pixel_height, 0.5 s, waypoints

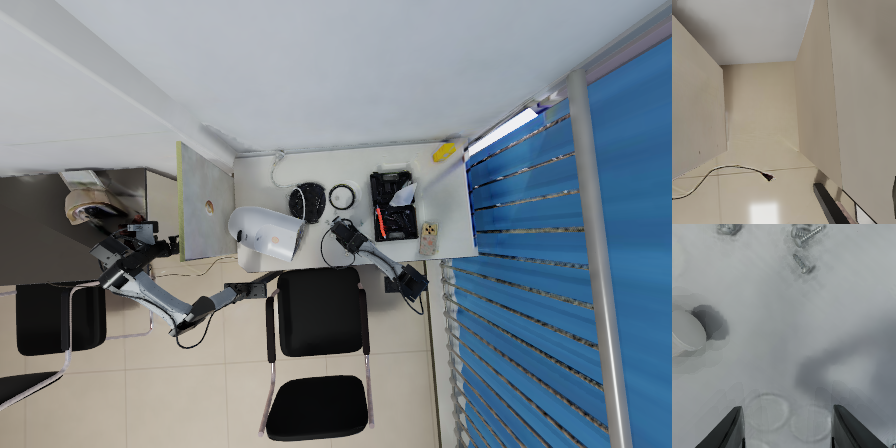R 32 1160 18, -18 96 20, 73 0 68, 38. L -639 888 -3, -1 88 48, 100 -1 4, 98. Camera 1207, -1 100 5, 100 1 0

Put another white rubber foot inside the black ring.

R348255045505509505501 L168238319
